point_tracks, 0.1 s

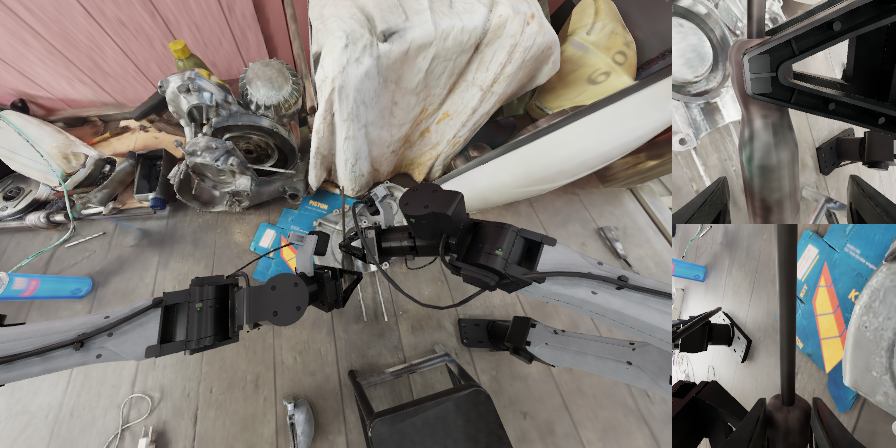R 25 45 402, -81 12 58, 57 -5 82, 23. L 21 105 390, 78 -10 62, 62 -8 -78, 59. Camera 612, -2 -34 -94
0: (405.1, 241.1, 0.333)
1: (342.4, 246.3, 0.385)
2: (352.8, 243.4, 0.420)
10: (292.8, 293.5, 0.315)
11: (359.7, 277.2, 0.359)
12: (334.4, 272.2, 0.421)

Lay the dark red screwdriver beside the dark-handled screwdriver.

0: (419.8, 240.5, 0.330)
1: (356.9, 245.0, 0.389)
2: (361.2, 243.5, 0.405)
10: (267.0, 298.8, 0.299)
11: (338.7, 276.9, 0.348)
12: (314.8, 273.7, 0.408)
